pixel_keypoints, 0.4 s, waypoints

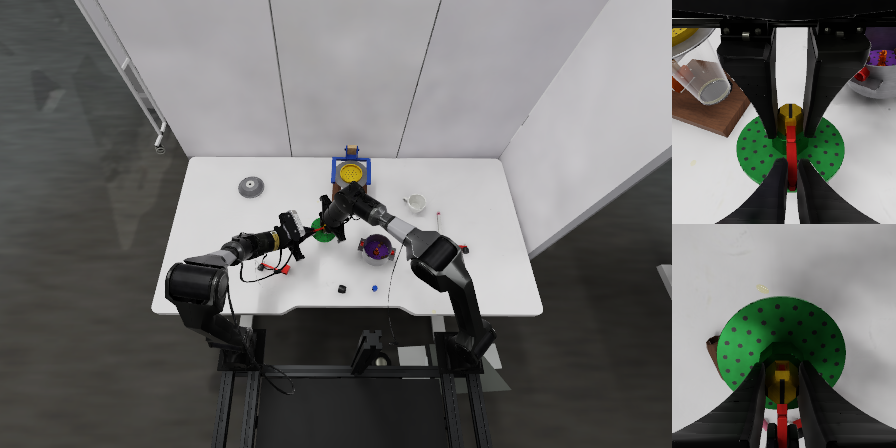R -30 8 1044, -30 34 89, 37 90 -21, 18. L -77 25 1027, 71 -15 69, 39 90 -20, 6. Camera 1043, 1 -47 -88

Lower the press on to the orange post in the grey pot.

R502483499488500497491508501 L444522503477515503475508502
